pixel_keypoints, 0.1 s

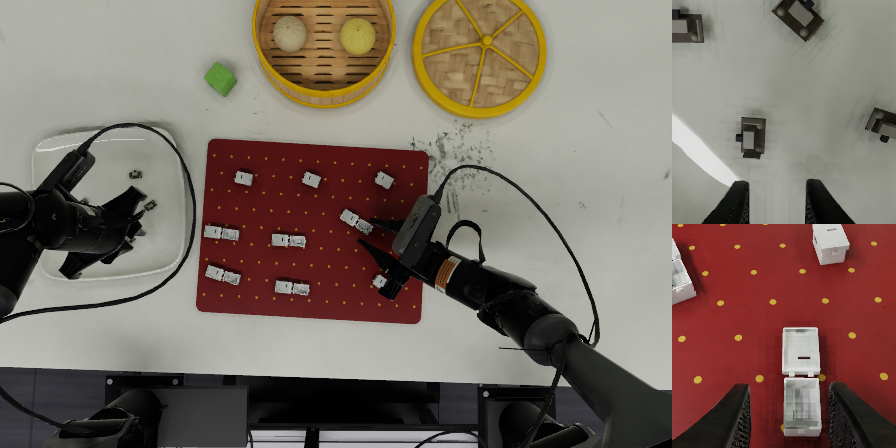R 56 15 662, -72 -37 59, 50 -87 6, 30. L -310 19 647, 2 12 99, 62 -78 8, 21. Camera 696, 1 -5 -100

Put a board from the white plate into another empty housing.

R602565502528537501545492501 L233508482293498485275530488
